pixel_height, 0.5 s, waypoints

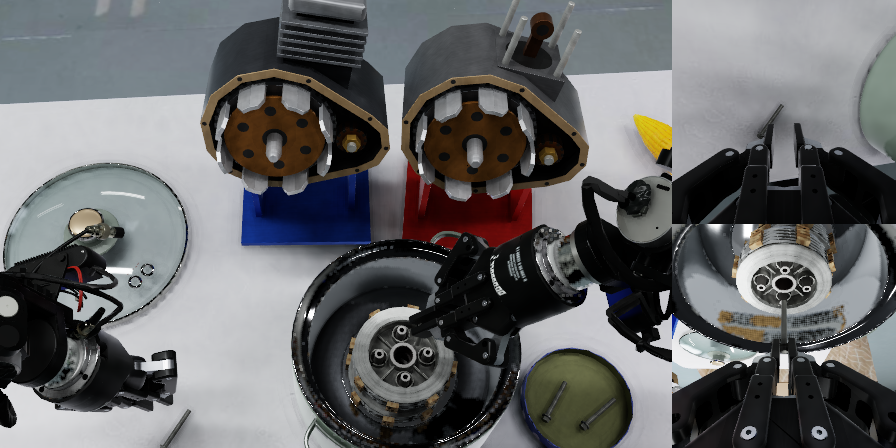R 88 722 266, -63 78 -4, 7 0 -100, 10. L -193 819 220, 30 95 5, 94 -30 16, 21. Camera 902, 0 89 46, 100 0 0

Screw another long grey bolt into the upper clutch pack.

R426324180500500500490 L149405060505561528501
